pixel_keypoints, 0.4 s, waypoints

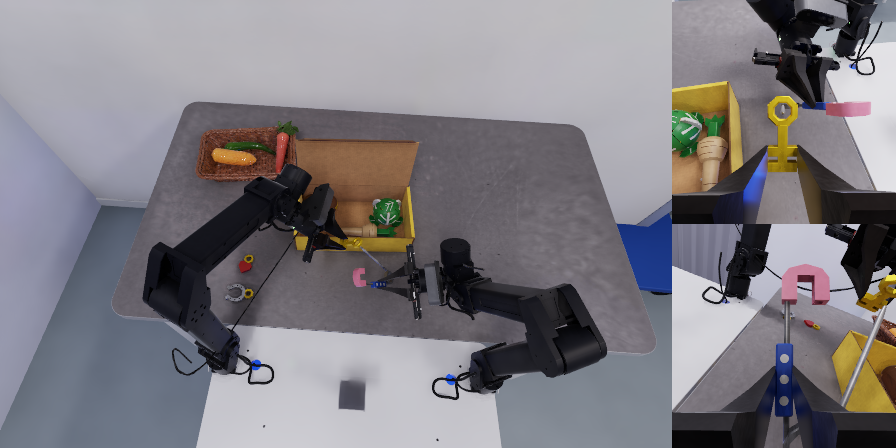R 107 143 906, -98 11 14, -8 -98 19, 14. L 13 43 882, 77 46 45, -22 84 -50, 23. Camera 957, 2 -50 -86

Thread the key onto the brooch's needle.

R596583500546596501544584498 L470498511511544509514524505
